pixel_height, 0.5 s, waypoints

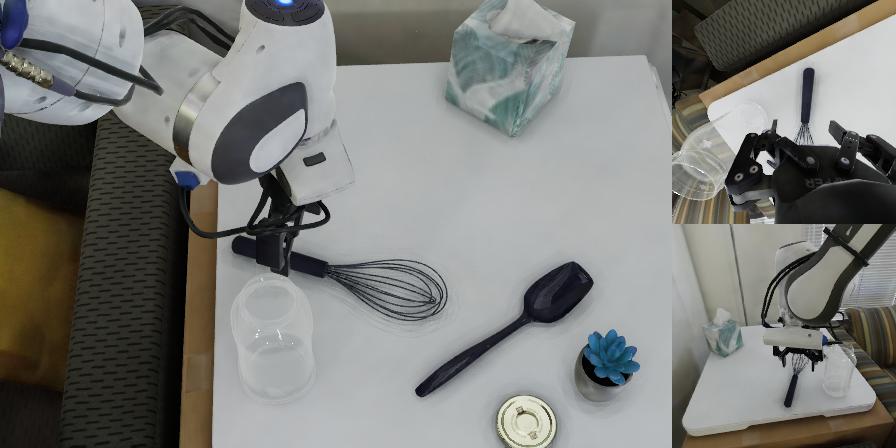R -45 918 611, -1 100 -6, 36 6 93, 88. Camera 1002, 0 82 57, 100 0 0

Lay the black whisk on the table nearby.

R302237080503502499500
